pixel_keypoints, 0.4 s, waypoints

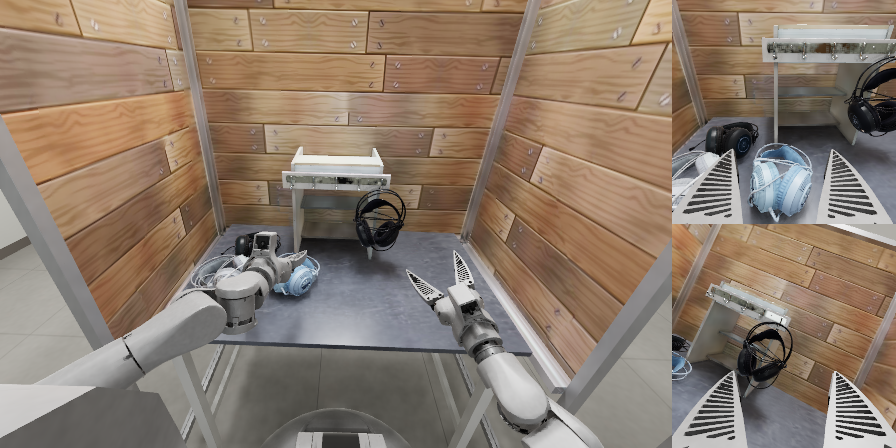R 255 109 718, -14 -55 82, 91 -39 -11, 119. L -155 86 804, 5 -15 99, 100 5 -5, 119. Base. Camera 685, 2 -88 -48

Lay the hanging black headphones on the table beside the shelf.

R618614500571575500620546500 L437561500471545500425541500 B519499502
